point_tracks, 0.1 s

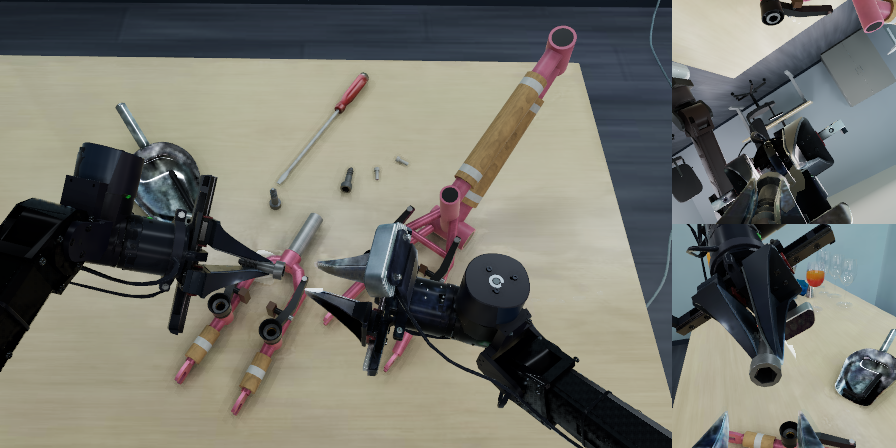R -15 64 633, -96 -21 17, 27 -81 52, 35. L -86 47 640, 89 20 41, 22 -98 -1, 12. Camera 849, 0 -50 -86
0: (429.6, 307.0, 0.612)
1: (315.6, 303.0, 0.618)
2: (329.7, 260.5, 0.647)
10: (149.8, 246.0, 0.590)
11: (262.2, 251.8, 0.639)
12: (256.0, 279.3, 0.640)

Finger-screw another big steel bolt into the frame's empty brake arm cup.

0: (428.6, 306.1, 0.607)
1: (313.4, 303.8, 0.610)
2: (326.6, 259.8, 0.638)
10: (149.3, 248.3, 0.587)
11: (261.9, 259.8, 0.633)
12: (258.0, 277.4, 0.633)
